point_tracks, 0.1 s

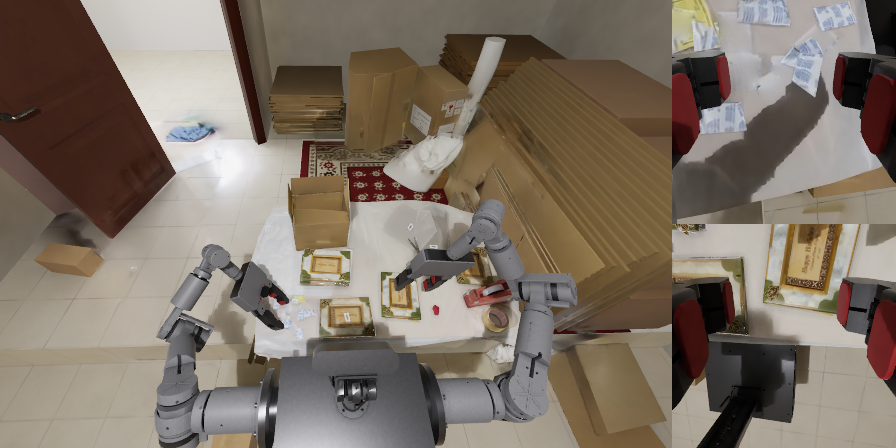R 311 250 1096, -18 52 83, 98 7 17, 106. L -248 410 1239, 46 69 57, -9 67 -74, 106. Camera 1256, 2 -64 -77
0: (426.4, 274.8, 0.996)
1: (398.2, 285.2, 1.086)
2: (427.3, 286.2, 1.107)
10: (265.8, 299.8, 1.171)
11: (278.3, 326.7, 1.192)
12: (284.9, 301.5, 1.285)

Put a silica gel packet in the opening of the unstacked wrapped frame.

0: (425.8, 275.3, 0.997)
1: (397.7, 286.1, 1.086)
2: (426.9, 286.8, 1.107)
10: (266.1, 300.0, 1.173)
11: (278.4, 326.8, 1.195)
12: (285.0, 301.7, 1.288)
